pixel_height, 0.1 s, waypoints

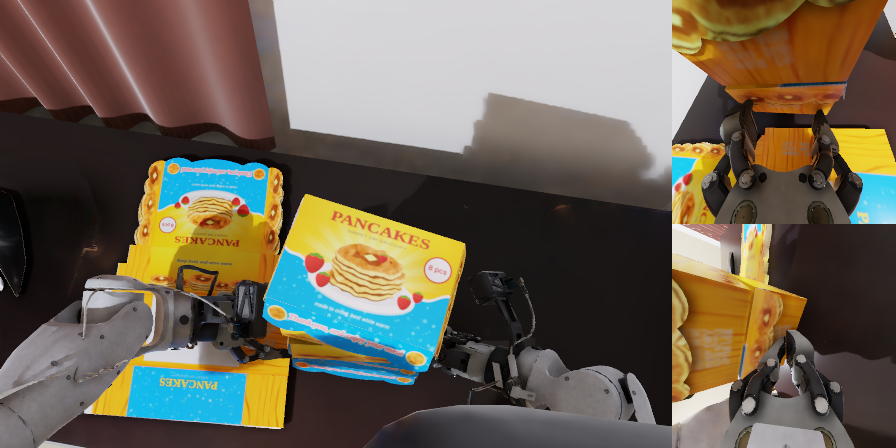R 119 1000 154, -78 51 37, 60 77 19, 0. L -60 1002 179, 92 39 5, -2 17 -99, 75. Camera 1066, 0 95 31, 100 0 0

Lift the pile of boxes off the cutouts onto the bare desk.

R459356060501495501501 L341333061500506497501
